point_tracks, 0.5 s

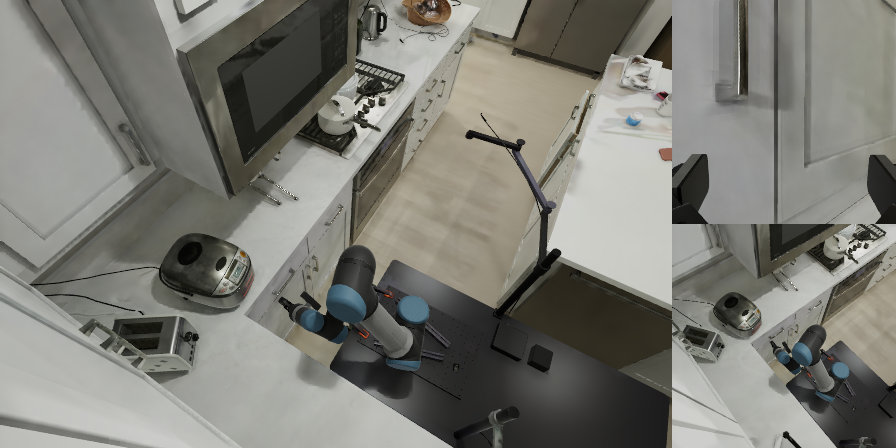R -199 360 1611, -41 4 91, 67 69 27, 85. Camera 1434, 0 -57 -82
0: (298.4, 313.2, 1.502)
1: (280.6, 300.5, 1.596)
2: (297.9, 315.9, 1.625)

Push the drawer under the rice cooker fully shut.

done
